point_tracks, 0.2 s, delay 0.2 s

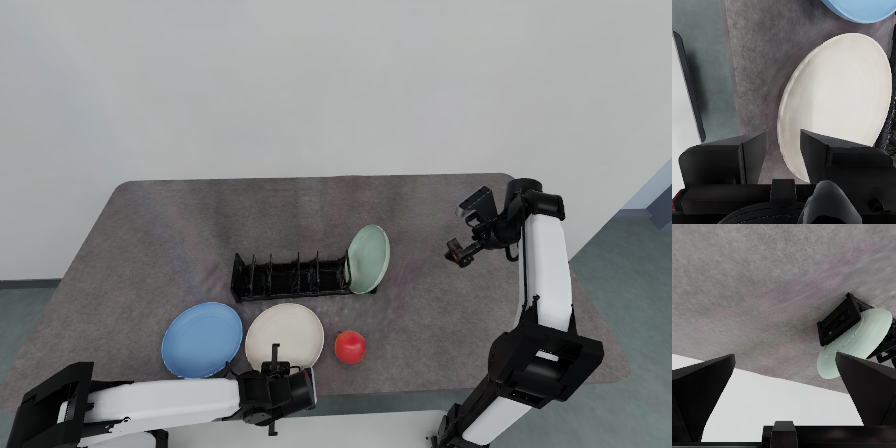R 296 53 753, -26 28 92, -84 40 -36, 92. L -130 356 735, -2 22 98, 0 -98 22, 30. Camera 834, 1 -66 -75
0: (500.0, 233.5, 0.642)
1: (478.8, 236.5, 0.773)
2: (445.3, 257.1, 0.733)
10: (269.4, 395.4, 0.617)
11: (279.5, 367.9, 0.740)
12: (278.6, 391.5, 0.729)

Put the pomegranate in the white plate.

0: (480.4, 248.4, 0.635)
1: (463.4, 250.0, 0.766)
2: (429.1, 272.7, 0.725)
10: (259.9, 394.1, 0.585)
11: (272.7, 352.8, 0.714)
12: (270.6, 404.6, 0.690)
